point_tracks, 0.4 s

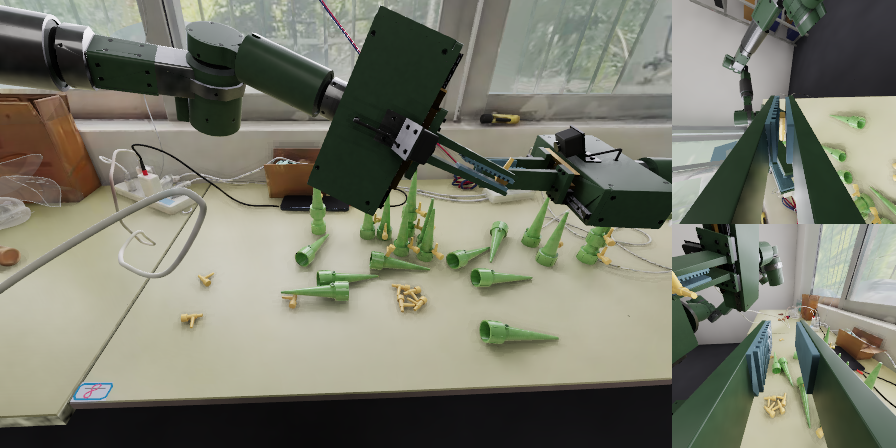R 184 -62 386, -100 -4 8, 9 -57 82, 21. L 141 -41 284, 89 45 -5, -40 83 39, 6. Base. Head 0 34. Camera 377, -1 -83 -56
0: (594.6, 175.3, 0.376)
1: (494.2, 180.3, 0.369)
2: (484.0, 165.2, 0.403)
10: (373.3, 118.8, 0.289)
11: (486.4, 190.0, 0.289)
12: (503.5, 164.4, 0.279)
base: (0.000, 0.000, 0.000)
head: (0.000, 0.602)

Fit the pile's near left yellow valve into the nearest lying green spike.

0: (594.6, 175.3, 0.376)
1: (494.2, 180.4, 0.369)
2: (483.9, 165.1, 0.403)
10: (327.1, 132.5, 0.310)
11: (450.8, 159.9, 0.301)
12: (451.5, 140.0, 0.309)
